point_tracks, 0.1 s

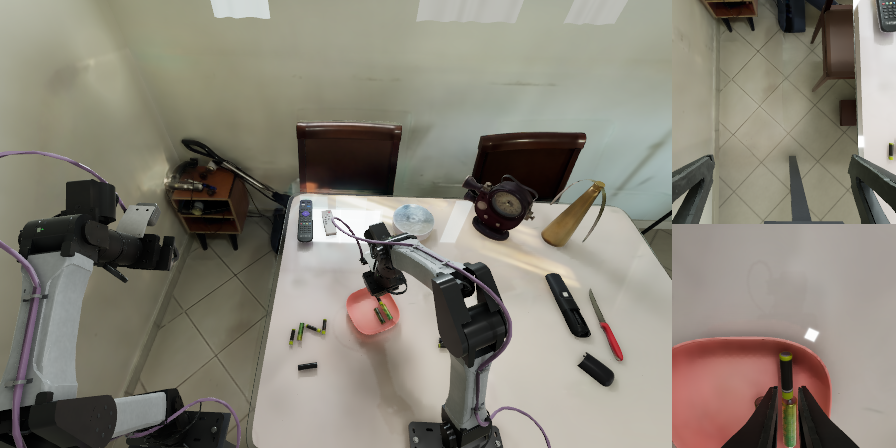R 123 190 934, -5 56 83, 92 -29 25, 13. L -391 66 702, 1 19 98, 100 5 -2, 90. Camera 885, 0 -64 -76
0: (386.7, 272.3, 0.834)
1: (374.1, 292.6, 0.930)
2: (384.3, 288.7, 0.938)
10: (115.7, 247.8, 0.584)
11: (178.4, 256.1, 0.701)
12: (127.8, 253.3, 0.703)

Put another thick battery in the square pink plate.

0: (377.1, 269.1, 0.799)
1: (365.2, 290.7, 0.895)
2: (376.4, 287.5, 0.901)
10: (115.6, 247.8, 0.584)
11: (178.4, 256.2, 0.701)
12: (127.7, 253.3, 0.703)
